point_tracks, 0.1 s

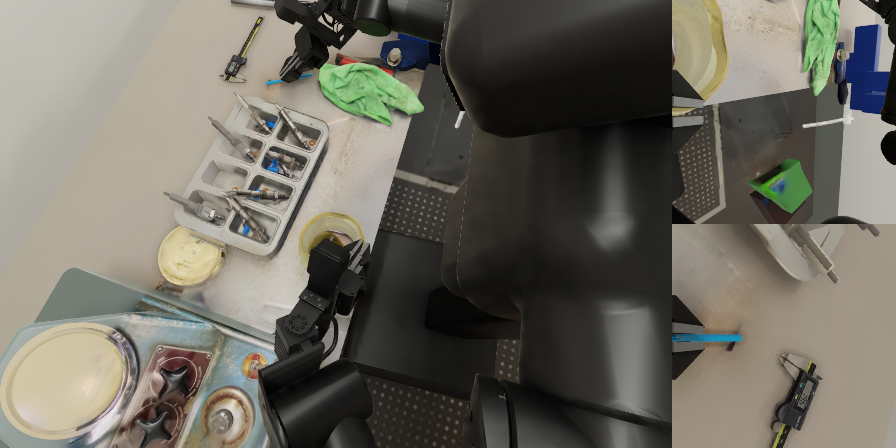R -122 -377 843, -67 37 64, -23 -93 30, 6. L 45 48 606, 47 -54 70, 87 42 -27, 7. Camera 701, 0 -32 -95
0: (317.7, 40.3, 0.767)
1: (288.4, 78.9, 0.840)
2: (286.5, 70.8, 0.847)
10: (328.3, 296.4, 0.522)
11: (367.3, 254.0, 0.602)
12: (354.1, 247.5, 0.610)

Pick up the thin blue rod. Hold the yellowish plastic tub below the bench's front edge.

0: (317.6, 40.6, 0.766)
1: (289.3, 83.3, 0.835)
2: (285.5, 67.0, 0.851)
10: (328.3, 296.3, 0.522)
11: (377.2, 258.9, 0.597)
12: (344.6, 242.8, 0.615)
